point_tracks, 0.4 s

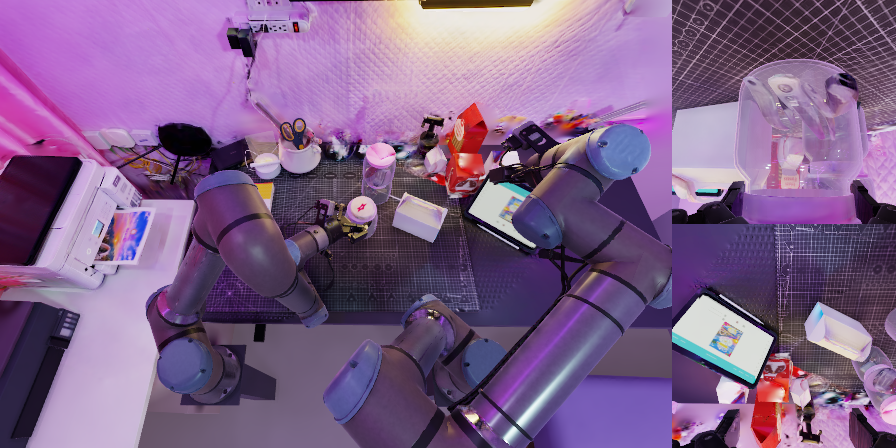R 405 -102 790, 4 -1 100, -100 -1 4, 87. L 78 -34 1111, 71 -41 57, -67 -64 37, 83. Camera 1090, -2 -48 -88
0: (544.2, 171.4, 0.670)
1: (539.2, 179.2, 0.787)
2: (490.8, 178.9, 0.792)
10: (333.4, 228.9, 1.042)
11: (349.3, 203.2, 1.130)
12: (371.9, 223.7, 1.091)

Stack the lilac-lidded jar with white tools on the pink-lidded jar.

10: (337.7, 218.3, 1.014)
11: (354.7, 193.7, 1.100)
12: (375.9, 212.5, 1.065)
